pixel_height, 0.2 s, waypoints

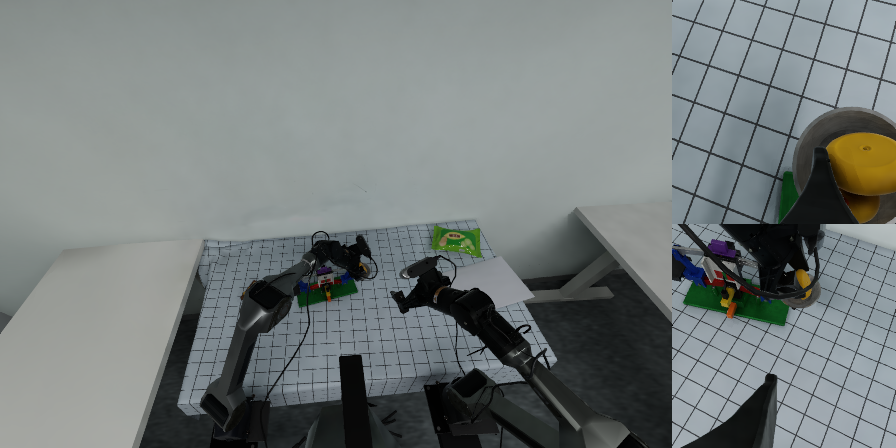R 178 659 351, -30 73 61, 89 -1 46, 91. L 65 854 540, 49 84 22, 33 5 -94, 46. Camera 984, -2 75 66, 100 3 0

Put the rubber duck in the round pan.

R410287325500500500501 L360268121501501500454
